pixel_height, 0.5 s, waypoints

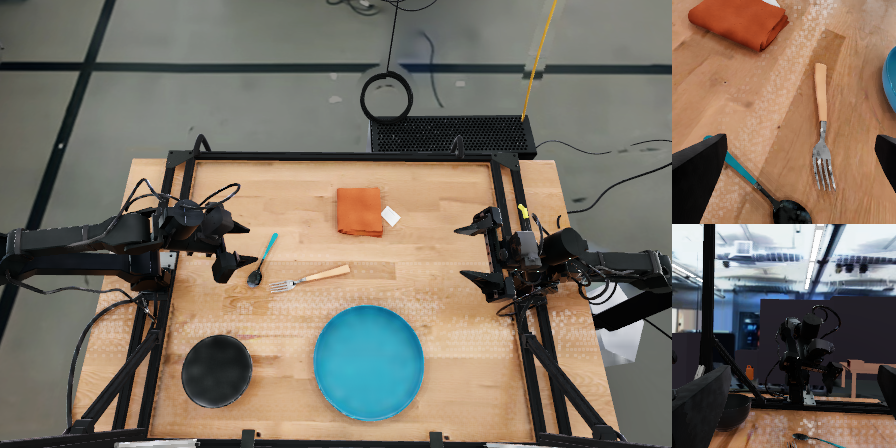R 245 761 281, -94 -33 -3, -2 -3 100, 80. L -200 880 341, 78 61 13, 33 -22 -92, 80. Camera 1029, 0 91 41, 100 0 0

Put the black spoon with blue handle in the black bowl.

R462252268500500500500 L259243103464461551500
